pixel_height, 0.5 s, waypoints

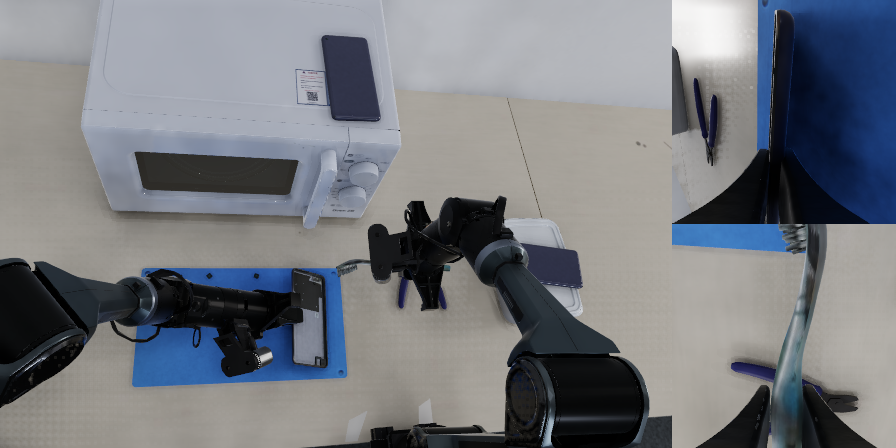R 271 755 305, -3 99 11, -10 -11 99, 16. L 105 825 232, 82 56 11, -56 83 -2, 6. Camera 867, 19 88 43, 98 -21 0

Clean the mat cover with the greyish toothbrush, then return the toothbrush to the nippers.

R425277059484500496484 L295317038500499499494
